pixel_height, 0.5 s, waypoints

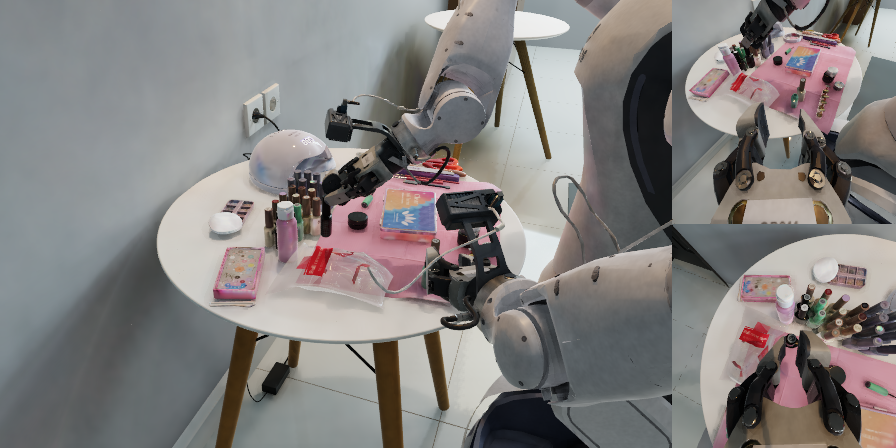R -6 442 827, -79 61 -3, -3 0 100, 13. L 152 430 621, -24 26 93, 97 0 25, 42. Camera 554, 0 51 86, 100 -1 0

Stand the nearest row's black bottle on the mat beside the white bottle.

R410206110501431499487 L446263124500500500501
